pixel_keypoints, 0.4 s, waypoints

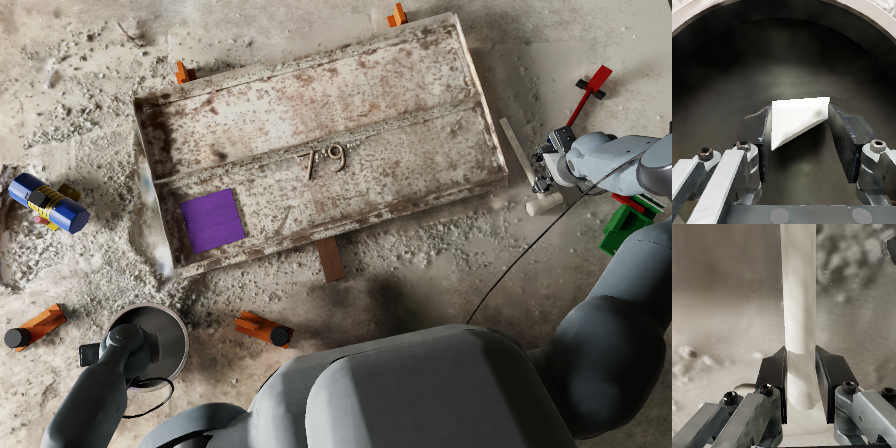R 524 -90 1347, 0 17 99, 92 -38 7, 19. L -483 285 1246, -31 16 94, -12 -98 13, 36. Camera 1331, 0 -16 -99

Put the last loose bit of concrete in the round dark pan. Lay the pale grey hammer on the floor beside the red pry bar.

R720430500687456499714440501 L298680500298645503302708497
